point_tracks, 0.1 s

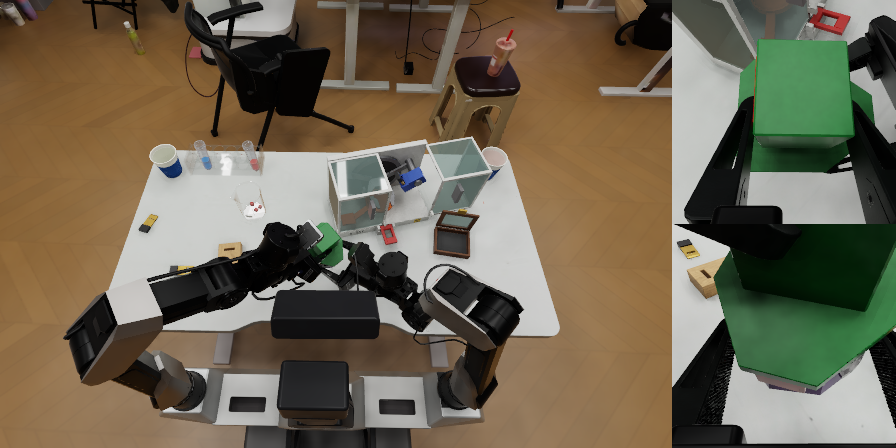R -18 71 836, -83 -40 38, 54 -75 40, 72. L -37 41 776, 58 -31 75, 65 74 -19, 49. Camera 896, 1 -51 -86
0: (372.7, 277.6, 0.791)
1: (317.3, 269.9, 0.818)
2: (338.6, 239.5, 0.855)
10: (281.2, 264.5, 0.686)
11: (329.4, 254.6, 0.770)
12: (309.3, 230.9, 0.783)

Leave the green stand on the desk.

0: (372.7, 277.6, 0.791)
1: (319.3, 267.0, 0.822)
2: (336.7, 242.1, 0.851)
10: (284.2, 267.3, 0.678)
11: (330.3, 254.2, 0.764)
12: (314.2, 234.6, 0.773)
